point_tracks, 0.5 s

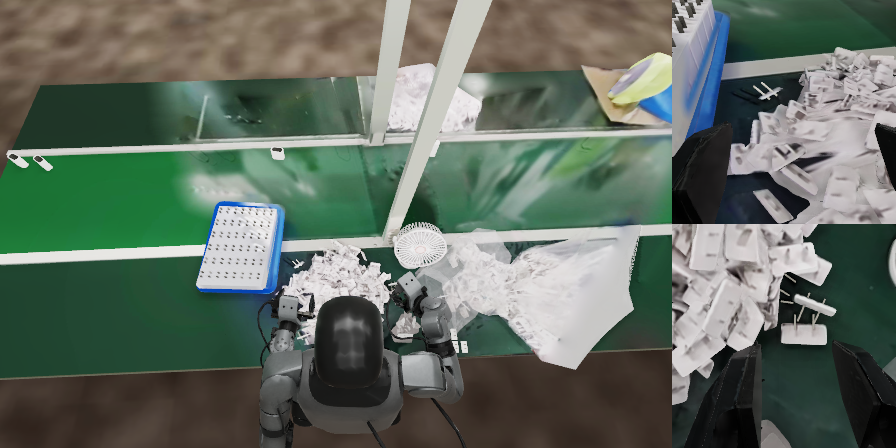R 190 208 1106, -41 -9 91, 80 -52 31, 39. L -110 200 1055, 15 -67 73, 99 12 -9, 80. Camera 1132, 1 -46 -89
0: (424.7, 305.3, 0.997)
1: (392.1, 299.5, 1.097)
2: (406.8, 288.1, 1.115)
10: (287.3, 331.0, 0.967)
11: (314.7, 296.5, 1.051)
12: (280.4, 291.6, 1.059)

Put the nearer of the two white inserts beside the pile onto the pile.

0: (426.6, 305.5, 0.998)
1: (394.3, 299.6, 1.099)
2: (409.3, 288.5, 1.117)
